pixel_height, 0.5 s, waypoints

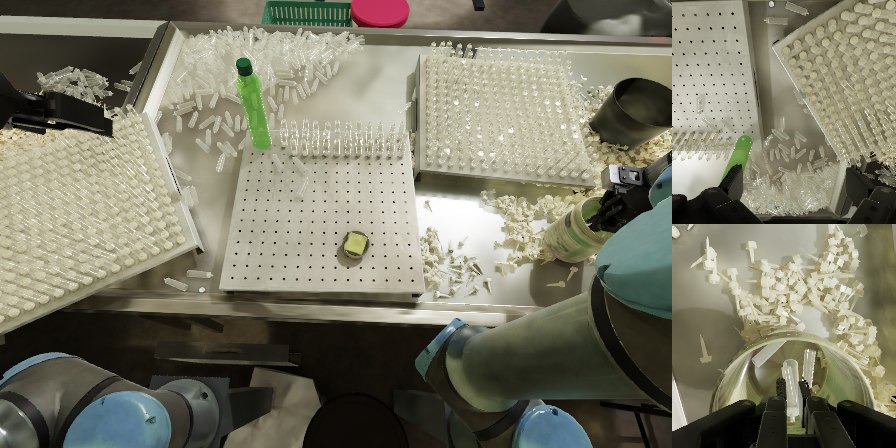R 578 635 307, 0 100 0, 27 0 96, 13. L -347 336 304, 3 88 48, -100 2 4, 87. Camera 747, 1 90 43, 100 -1 0

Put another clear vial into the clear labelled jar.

R593225102500500500490 L077128411500500500501
